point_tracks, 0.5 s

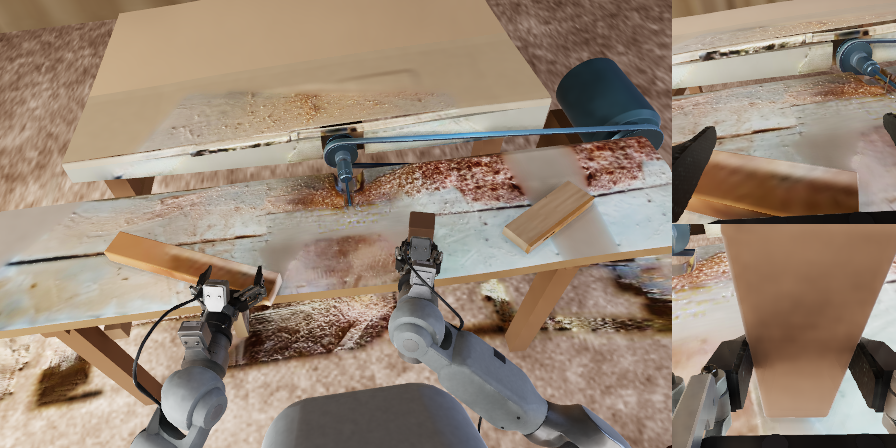R 190 42 1042, 20 -43 88, 98 10 -17, 55. L -207 87 953, 6 -62 78, 100 -1 -8, 100. Camera 937, -7 -61 -79
0: (417.5, 269.6, 0.936)
1: (403.1, 240.6, 1.049)
2: (436.5, 244.2, 1.036)
10: (221.9, 310.0, 0.859)
11: (264.9, 265.5, 0.948)
12: (208.2, 265.8, 0.958)

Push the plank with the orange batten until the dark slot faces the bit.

0: (430.6, 262.7, 0.924)
1: (426.4, 235.0, 1.032)
2: (441.6, 237.3, 1.026)
